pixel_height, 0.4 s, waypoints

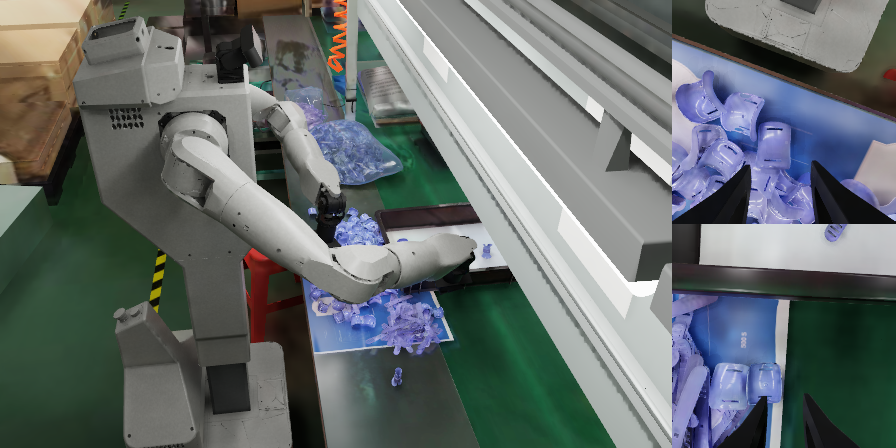R 310 1220 1450, -7 92 38, 98 -1 21, 22. L -51 1231 1587, -19 98 -9, -47 -1 88, 37. Camera 1304, 0 56 83, 100 0 0

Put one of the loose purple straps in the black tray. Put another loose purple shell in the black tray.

R441308018499499501499 L322276029506500485499
